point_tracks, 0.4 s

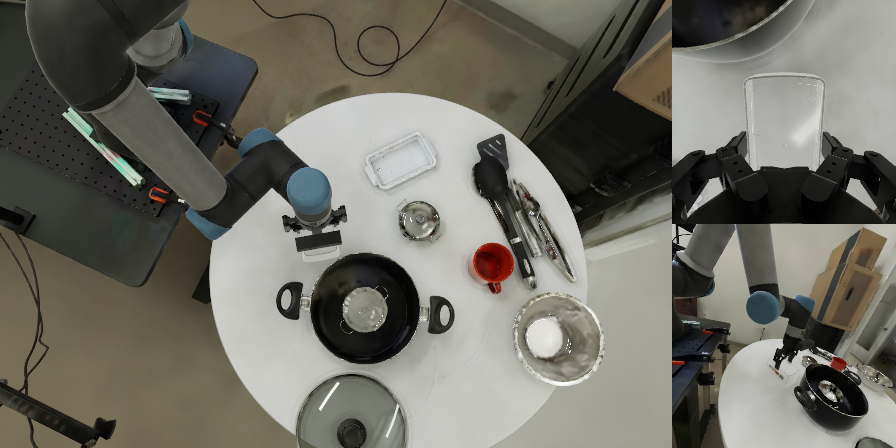R -46 4 1130, 0 22 97, -98 17 -4, 76. Camera 1179, 0 -23 -97
0: (313.8, 212.9, 1.013)
1: (336.7, 222.1, 1.131)
2: (295.7, 229.2, 1.128)

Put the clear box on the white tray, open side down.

0: (313.8, 211.1, 0.995)
1: (328.6, 222.3, 1.112)
2: (304.3, 226.5, 1.111)
